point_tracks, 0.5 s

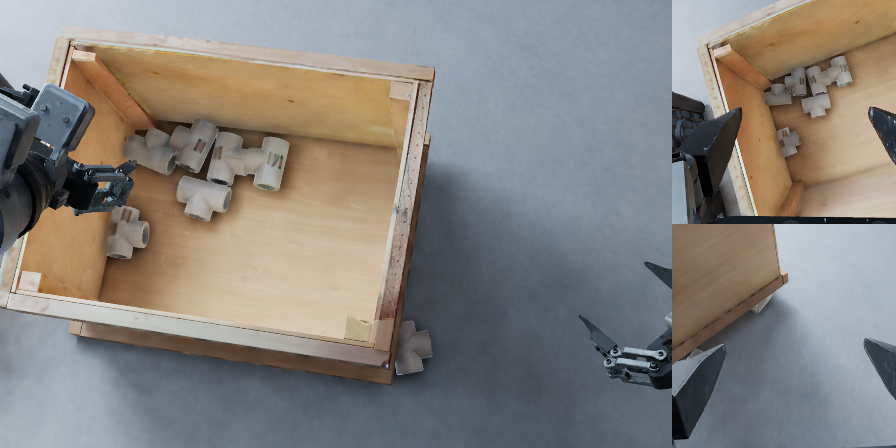R 287 70 1085, -48 -50 72, 79 -60 11, 89. L -225 -73 983, 19 -29 94, 89 45 -4, 80. Camera 1330, 0 -22 -98
0: (700.3, 361.7, 0.999)
1: (574.7, 324.4, 1.079)
2: (655.4, 260.1, 1.091)
10: (35.7, 177.5, 0.871)
11: (142.1, 169.5, 0.982)
12: (47.3, 120.9, 0.985)

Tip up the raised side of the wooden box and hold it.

0: (664.9, 349.9, 1.042)
1: (542.6, 335.2, 1.121)
2: (606.3, 259.3, 1.136)
10: (124.9, 166.1, 0.883)
11: (215.6, 161.1, 0.996)
12: (119.1, 120.6, 1.000)
